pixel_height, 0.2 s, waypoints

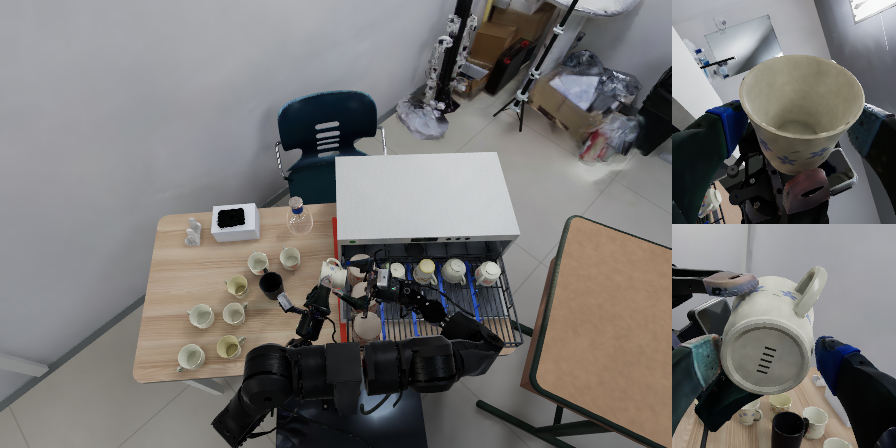R -18 909 364, -94 -32 12, 16 -12 98, 58. L -39 904 365, 36 -41 83, 7 -88 -47, 63. Camera 1263, -2 87 49, 100 2 0

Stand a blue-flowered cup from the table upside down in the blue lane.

R337277354500500500459 L328278357500500501527
